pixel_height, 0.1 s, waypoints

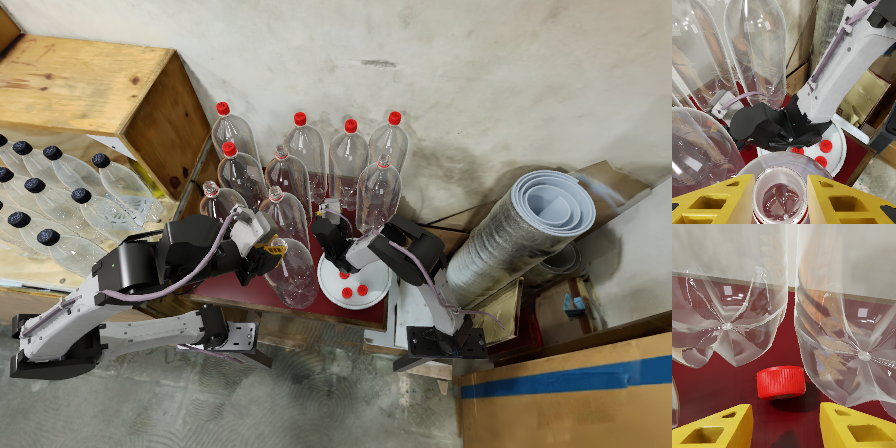R -13 875 528, -9 35 93, 99 -3 11, 32. L -112 565 268, 71 51 48, 56 0 -83, 25. Camera 913, 1 87 49, 100 -1 0

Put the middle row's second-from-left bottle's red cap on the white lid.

R327213024501504501501 L275245349500501500493
